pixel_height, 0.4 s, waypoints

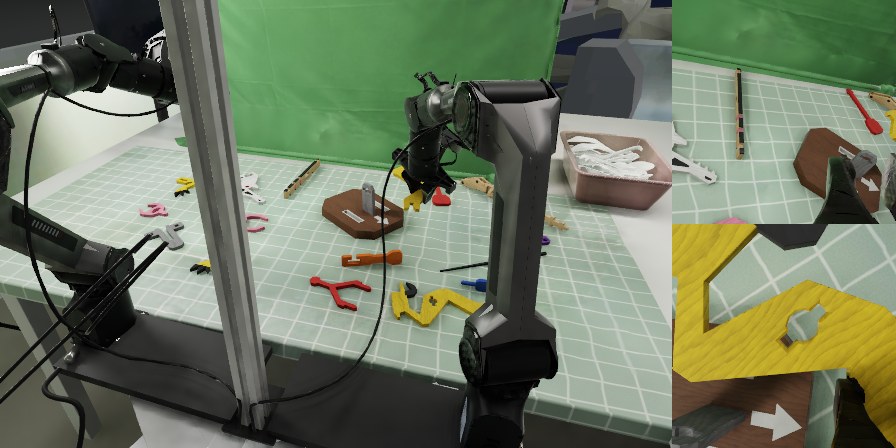R 180 428 798, 11 92 38, 69 20 -69, 27. L -219 227 803, 59 40 71, 81 -38 -45, 22. Camera 531, 0 54 84, 100 0 0

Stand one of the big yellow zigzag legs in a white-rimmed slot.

R399165160519486504473 L236081332500509482501
